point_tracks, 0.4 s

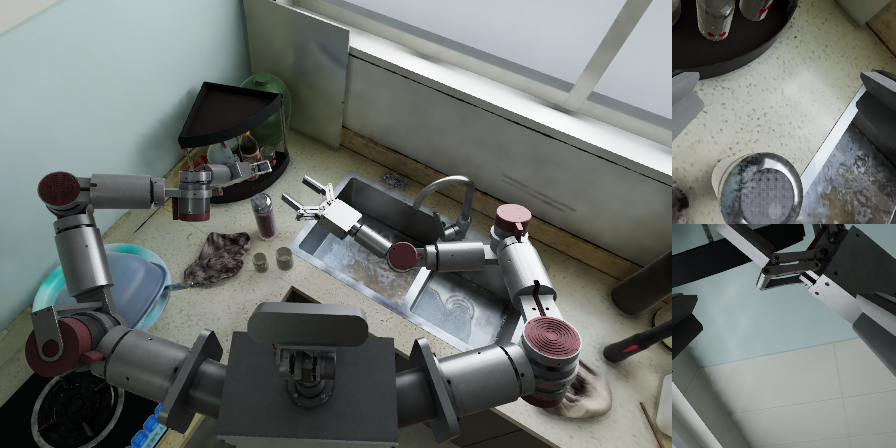R -118 -102 1117, -81 -56 18, -52 54 -66, 82. L -242 -151 1236, 19 -13 97, 93 -29 -22, 82. Camera 1200, 2 -54 -84
0: (328.2, 211.0, 1.095)
1: (303.3, 177.6, 1.150)
2: (281.1, 195.6, 1.083)
10: (238.3, 174.2, 1.119)
11: (270.3, 168.2, 1.225)
12: (240.1, 179.0, 1.247)

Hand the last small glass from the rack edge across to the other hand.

0: (328.2, 211.0, 1.095)
1: (303.4, 177.5, 1.151)
2: (281.0, 195.6, 1.083)
10: (222.6, 195.8, 1.244)
11: (235.2, 183.3, 1.365)
12: (205.0, 193.7, 1.343)
